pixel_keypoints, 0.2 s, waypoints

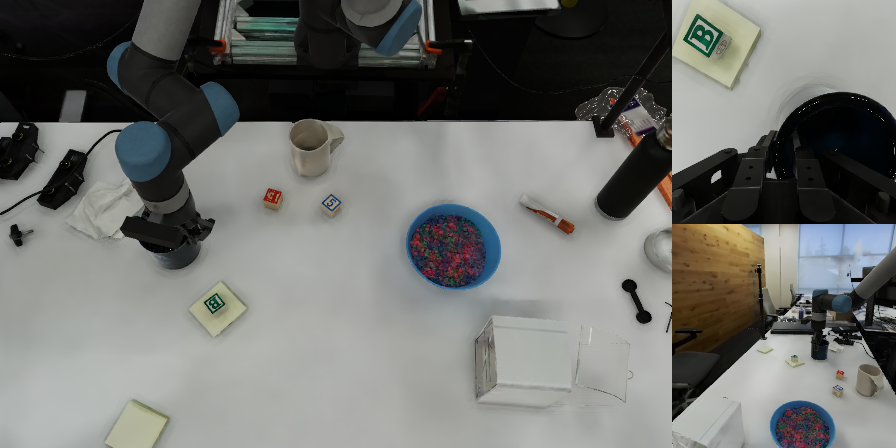R -273 23 1085, 0 45 89, -97 -23 12, 13. Camera 1060, 0 -45 -89

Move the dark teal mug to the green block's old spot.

R337472501359520501346516500
